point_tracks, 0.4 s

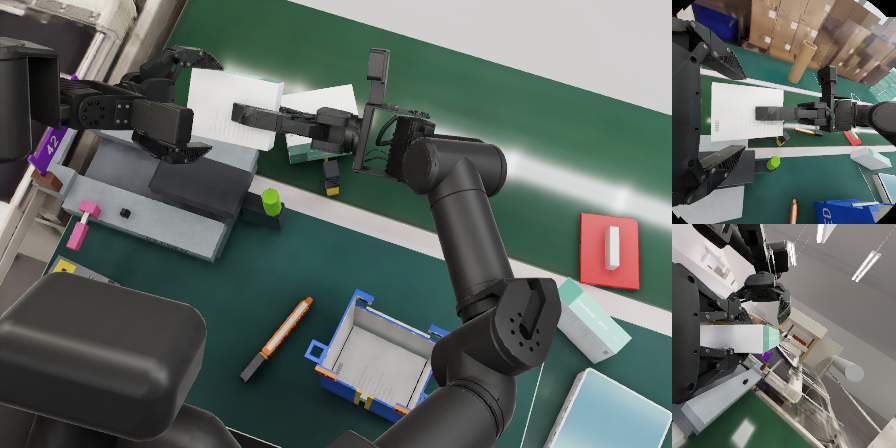R -133 -165 1072, -97 -22 8, 14 -25 96, 36. L -164 -166 1054, 61 -10 79, -19 94 27, 108. Camera 1200, 0 -34 -94
0: (324.4, 127.4, 1.062)
1: (239.0, 112.5, 1.045)
2: (249.0, 108.4, 1.098)
10: (153.5, 105.3, 0.960)
11: (214.6, 151.0, 1.071)
12: (227.8, 62.5, 1.037)

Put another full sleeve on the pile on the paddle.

0: (324.4, 127.5, 1.062)
1: (239.4, 112.3, 1.047)
2: (248.6, 108.7, 1.096)
10: (161.6, 105.5, 0.969)
11: (221.4, 150.8, 1.080)
12: (234.9, 63.1, 1.045)
